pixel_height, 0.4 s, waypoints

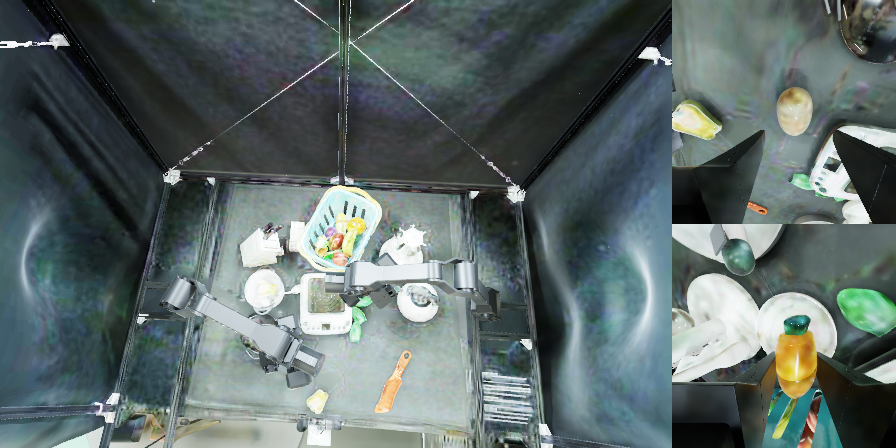R 98 1268 340, 19 92 33, -75 36 -55, 29. L -111 1254 121, 14 99 3, -24 0 97, 62. Camera 1331, -1 93 38, 100 1 0

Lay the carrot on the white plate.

R371279036500500501485 L300352077
